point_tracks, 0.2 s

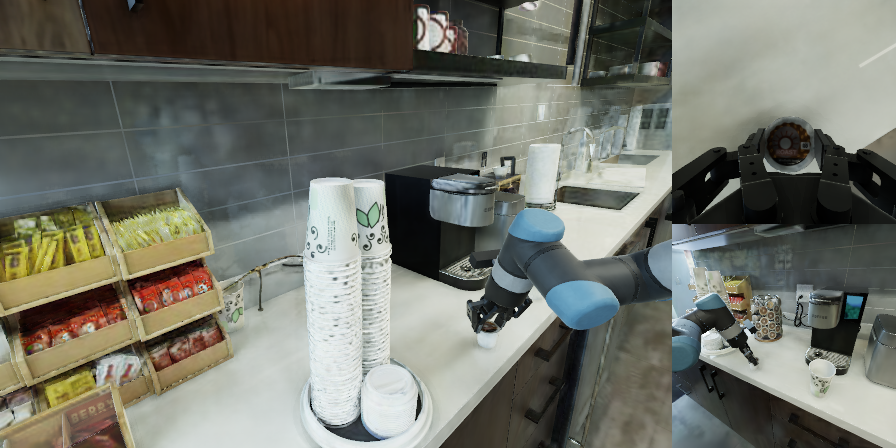R 340 224 745, 0 77 64, 99 -10 12, 43. Camera 516, -6 -95 -31
0: (505.8, 289.6, 0.668)
1: (475.2, 326.2, 0.741)
2: (501.5, 322.4, 0.749)

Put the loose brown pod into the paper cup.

0: (523.0, 261.3, 0.672)
1: (490.8, 300.7, 0.744)
2: (516.8, 297.1, 0.752)
